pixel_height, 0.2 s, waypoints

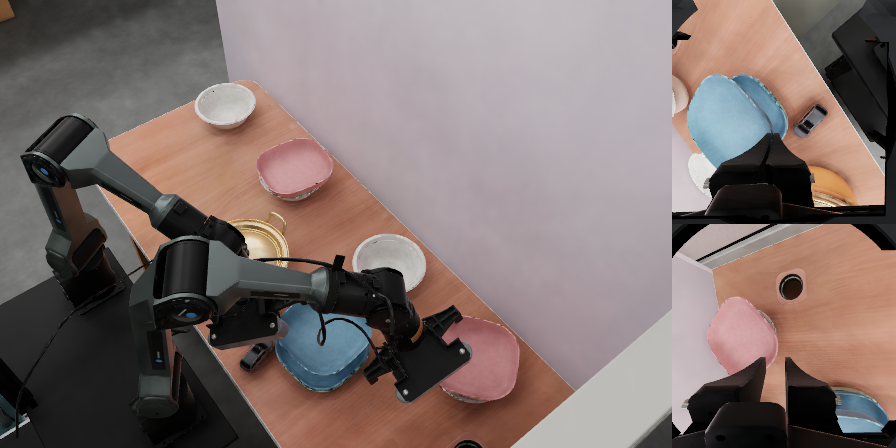R 134 966 467, 33 94 5, -82 31 -48, 25. L -104 999 546, 32 94 -6, -95 32 -2, 3. Camera 1086, 0 79 61, 100 0 0

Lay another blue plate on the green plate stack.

R428371103499502498501 L275335071500500501497
